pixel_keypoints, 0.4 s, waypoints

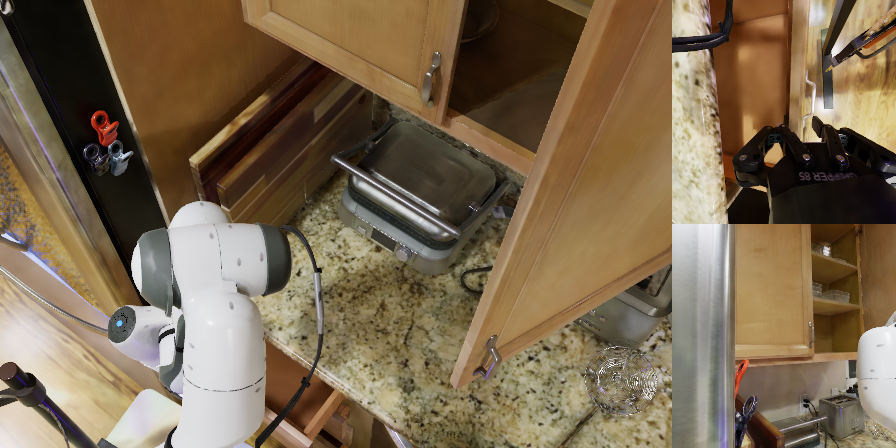R -281 331 1615, 31 44 84, -58 79 -20, 43. Camera 1480, 0 -53 -85

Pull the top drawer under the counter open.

R339684476377689478357729477
